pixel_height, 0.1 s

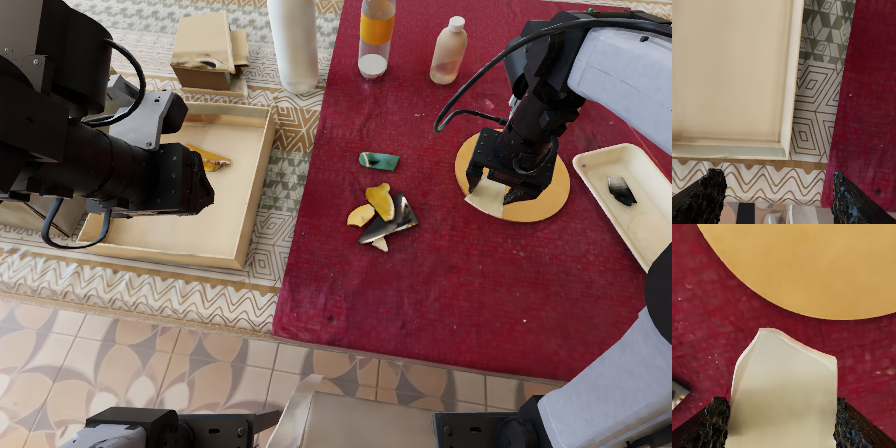R 238 468 286, 0 100 -4, 91 -2 -42, 52. L -182 366 218, 17 93 32, 99 -16 -5, 53. Camera 552, 0 90 44, 100 0 0

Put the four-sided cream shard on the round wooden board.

R530173086502498501496 L187197186500500500501
